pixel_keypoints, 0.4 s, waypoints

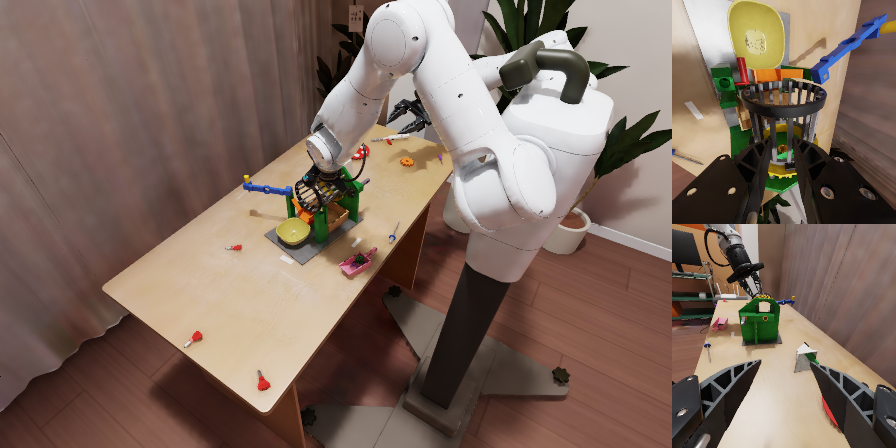R 200 -325 1303, -81 58 -5, -51 -65 56, 63. L -30 -124 1108, -10 24 97, -65 -75 13, 23. Camera 856, 0 -72 -69

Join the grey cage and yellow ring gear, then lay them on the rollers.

R587327500565366502553349498 L493413504488435502491442504
